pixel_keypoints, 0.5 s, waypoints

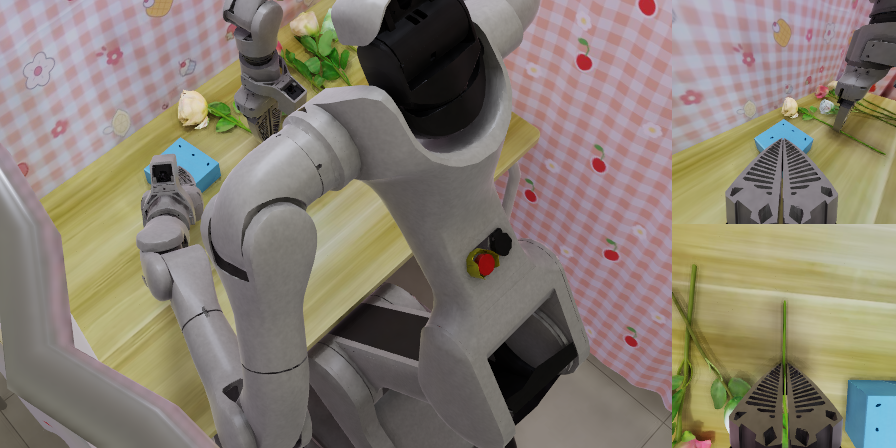R -135 -167 1717, 0 55 84, -62 66 -43, 4. L -291 -93 1580, -10 -41 90, 99 -10 6, 0. Base. Camera 1356, 0 -55 -84

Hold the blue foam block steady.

R430315493436370493430379494 L339462501 B500500500
